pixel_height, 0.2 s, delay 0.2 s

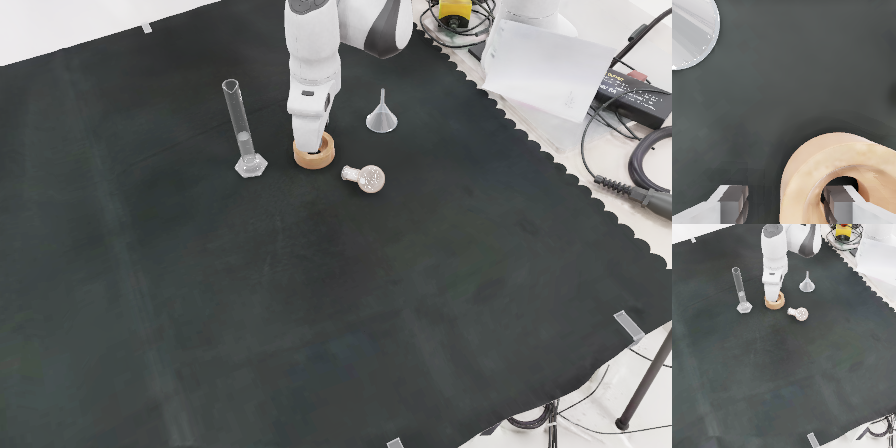R -61 716 756, -1 100 0, -20 0 -98, 43. Camera 748, -3 80 59, 100 4 0

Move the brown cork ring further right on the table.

R317138019499500499501
